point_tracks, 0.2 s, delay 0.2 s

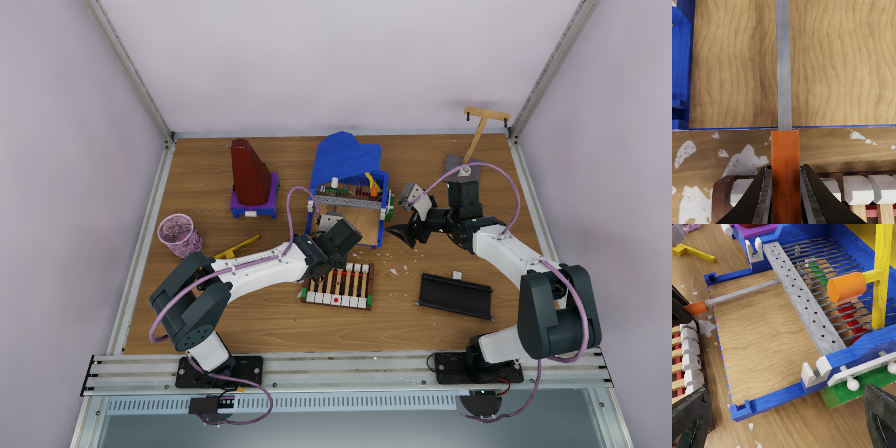R 152 -18 950, -77 -9 64, 46 -76 45, 80. L -18 61 983, 8 -10 99, 99 12 -6, 14. Camera 968, -1 -50 -87
0: (442.0, 220.6, 0.874)
1: (388.7, 232.2, 0.928)
2: (404.3, 202.0, 0.973)
10: (324.0, 256.0, 0.864)
11: (335.4, 248.4, 0.982)
12: (322.6, 246.8, 0.984)

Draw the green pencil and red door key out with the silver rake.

0: (442.0, 220.7, 0.874)
1: (388.6, 232.3, 0.927)
2: (404.2, 202.0, 0.973)
10: (325.5, 249.3, 0.870)
11: (333.8, 241.7, 0.989)
12: (326.2, 240.7, 0.990)
